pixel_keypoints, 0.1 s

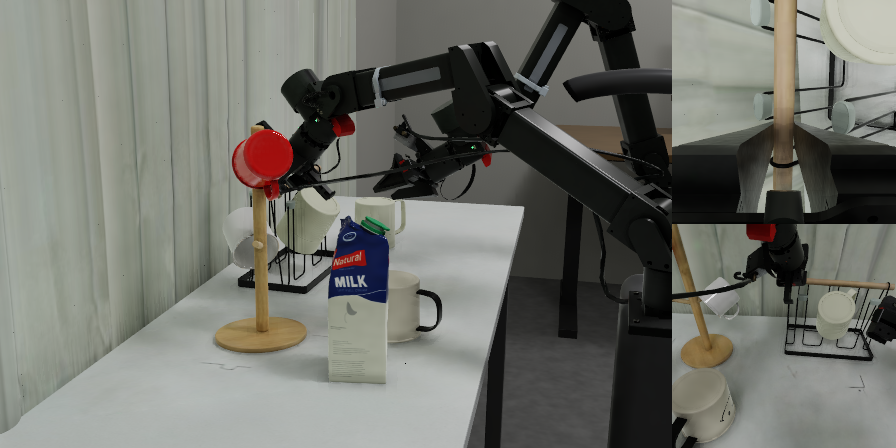R 98 -59 1554, -82 45 35, -44 -12 -89, 83. L -108 -62 1439, -54 58 61, 69 72 -7, 15. Camera 465, 0 -97 -24

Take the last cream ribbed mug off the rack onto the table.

R594436487537449486525468478 L474379500441452500433440500
